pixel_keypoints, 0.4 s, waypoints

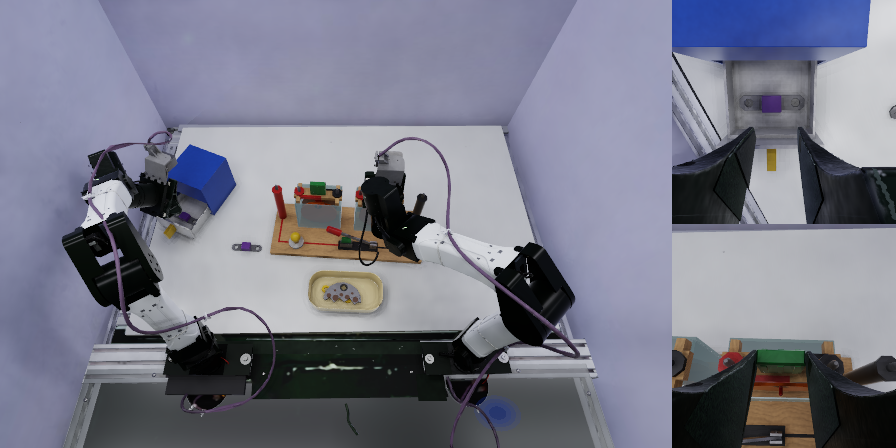R 113 -91 928, 6 -67 74, 100 5 -4, 40. L -439 -49 994, 28 -12 95, 92 33 -22, 36. Camera 942, 0 -50 -86

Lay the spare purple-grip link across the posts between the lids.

R545493502535446503554447503 L310481535351480531333468531
